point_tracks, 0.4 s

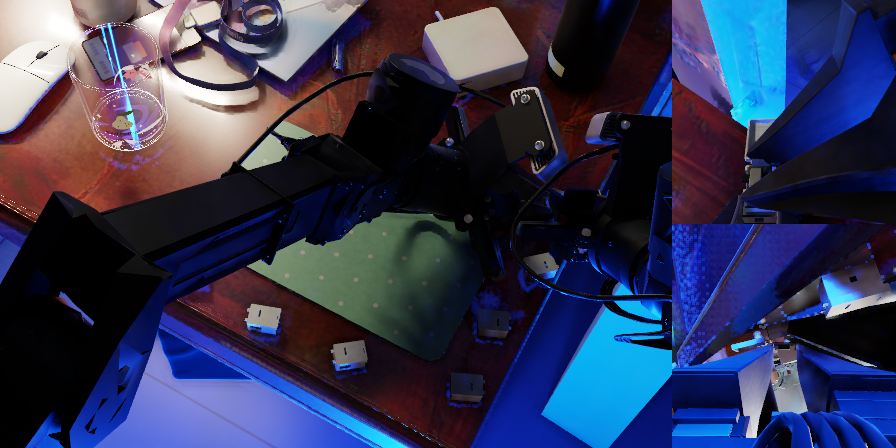R 202 -21 814, -27 -39 88, -95 -3 -31, 17. L 181 -18 826, 87 15 47, 13 85 -51, 15. Camera 704, 3 -52 -85
0: (646.5, 258.3, 0.708)
1: (586.6, 200.8, 0.819)
2: (549.7, 199.2, 0.808)
10: (428.7, 180.3, 0.770)
11: (545.9, 220.3, 0.818)
12: (536.3, 187.3, 0.835)

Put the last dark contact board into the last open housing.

0: (646.2, 258.1, 0.708)
1: (584.0, 200.7, 0.819)
2: (550.2, 199.5, 0.808)
10: (428.7, 180.3, 0.770)
11: (544.6, 215.8, 0.820)
12: (537.6, 191.7, 0.833)
